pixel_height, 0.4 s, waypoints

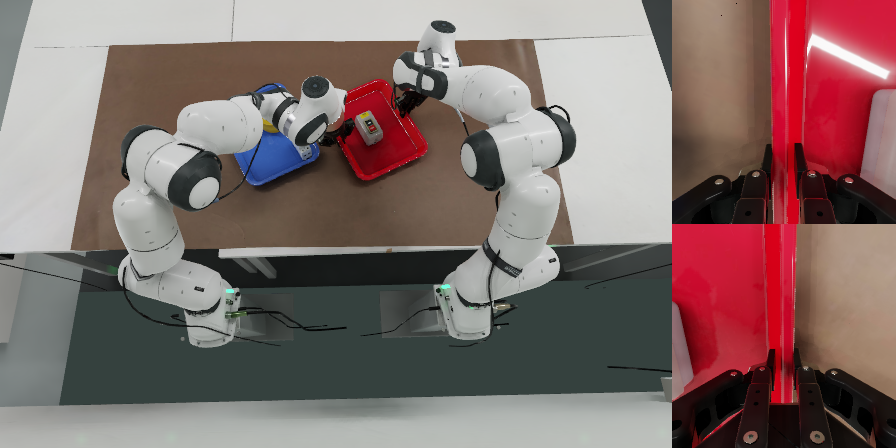R 231 1154 759, -15 98 -12, 88 19 44, 18. L 7 1153 648, 19 98 9, 87 -21 45, 18. Camera 1181, -1 96 30, 100 1 0

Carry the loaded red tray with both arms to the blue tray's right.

R403112027503500504527 L339142027499500501528
